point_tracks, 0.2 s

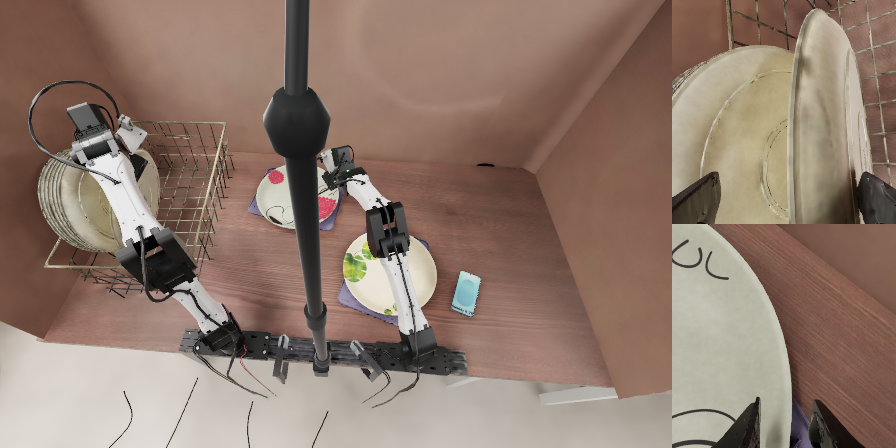R -16 -183 1195, -27 -18 95, 84 -53 14, 21. L -559 -153 824, -48 -3 88, 80 40 45, 67. Camera 964, 2 -54 -84
0: (340.8, 176.7, 1.081)
1: (327.2, 178.3, 1.192)
2: (336.3, 172.7, 1.198)
10: (114.7, 157.8, 0.719)
11: (138.7, 173.0, 0.843)
12: (101.6, 156.7, 0.804)

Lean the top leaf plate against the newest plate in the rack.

0: (340.8, 176.7, 1.081)
1: (327.3, 178.2, 1.192)
2: (336.2, 172.8, 1.198)
10: (109.3, 160.0, 0.728)
11: (128.1, 178.8, 0.850)
12: (87.0, 154.1, 0.798)
